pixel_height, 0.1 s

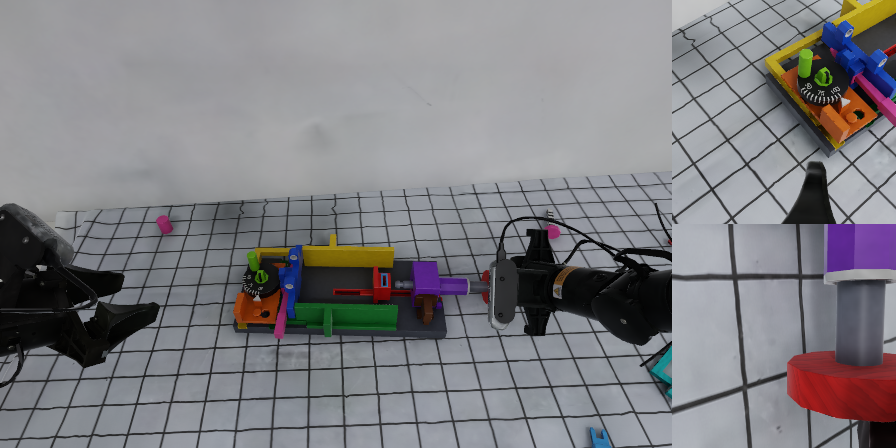R 240 524 383, -23 69 69, 5 -70 72, 13. L -237 371 250, 49 63 61, 78 -1 -62, 59. Camera 577, -3 72 69, 100 4 0

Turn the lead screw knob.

R502276047500499500487 L128298207500500500501
